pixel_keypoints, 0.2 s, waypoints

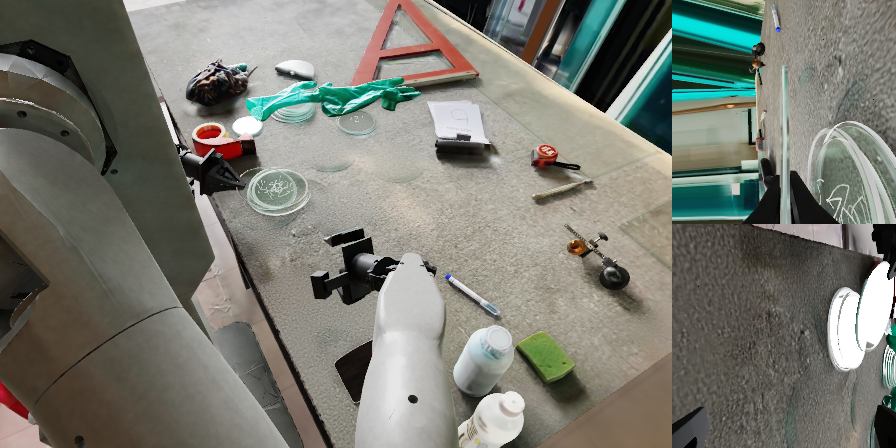R -4 74 848, -57 -8 81, -17 -96 -22, 89. L -231 -94 1024, 93 36 -6, -21 65 73, 5. Camera 804, 0 -65 -76

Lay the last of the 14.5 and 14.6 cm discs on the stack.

R537571501503597501492515500 L366398517410430519411422525
